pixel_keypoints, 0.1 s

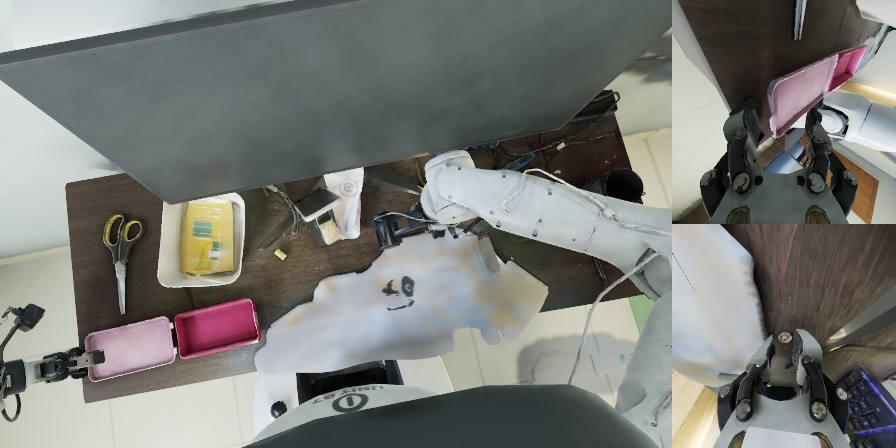R 190 -7 908, 1 21 98, -26 -94 21, 24. L -470 261 833, 69 -3 72, 68 -30 -67, 60. Camera 902, 0 -19 -98

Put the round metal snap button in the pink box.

R602475502591505504588487500 L184727500265698502253703498
